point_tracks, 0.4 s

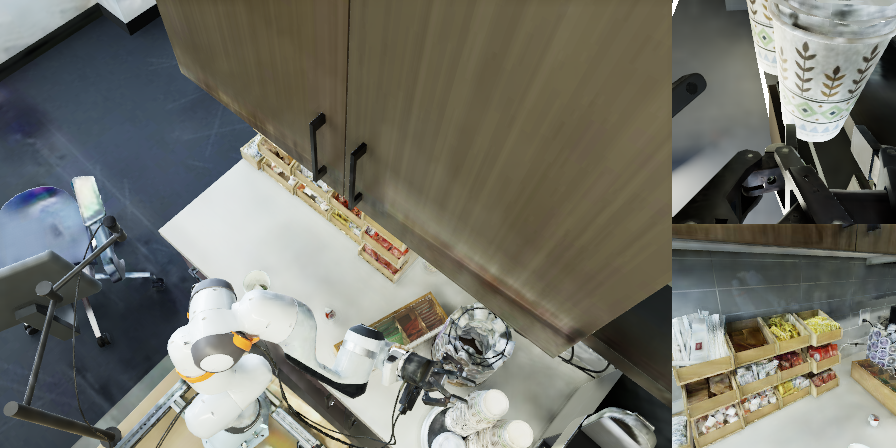R 317 405 1293, 78 22 -58, 51 -76 40, 46. Camera 1722, 0 -46 -89
0: (424.0, 372.8, 1.363)
1: (461.9, 404.1, 1.280)
2: (473.2, 379.9, 1.306)

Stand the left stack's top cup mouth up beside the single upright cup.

0: (441.6, 380.5, 1.338)
1: (478.2, 420.1, 1.246)
2: (495.7, 380.3, 1.288)
